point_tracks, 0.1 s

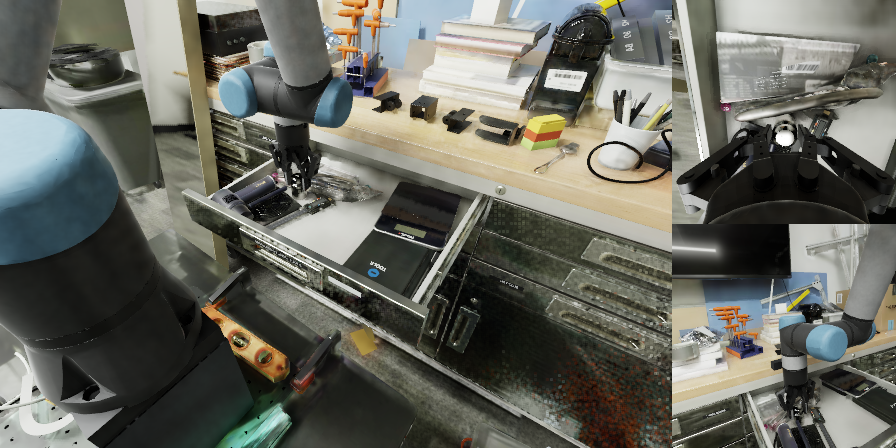R -94 -106 808, 1 77 64, 85 33 -40, 42. Camera 339, -1 -76 -64
0: (292.8, 134.4, 0.731)
1: (287.4, 177.1, 0.820)
2: (307.8, 184.0, 0.795)

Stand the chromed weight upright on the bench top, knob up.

0: (293.1, 133.2, 0.729)
1: (294.2, 178.3, 0.811)
2: (301.3, 180.8, 0.802)
